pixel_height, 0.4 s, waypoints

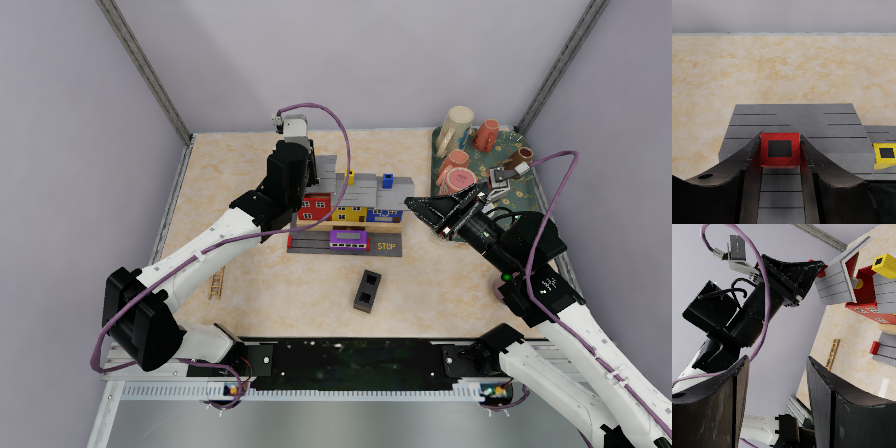R 130 520 338, -66 -6 75, 28 90 32, 42. L -94 598 517, 7 28 96, 100 -6 -6, 24. Camera 863, -3 87 50, 100 3 0

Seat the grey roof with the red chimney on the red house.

R414209322493500496499 L306160263500500500476
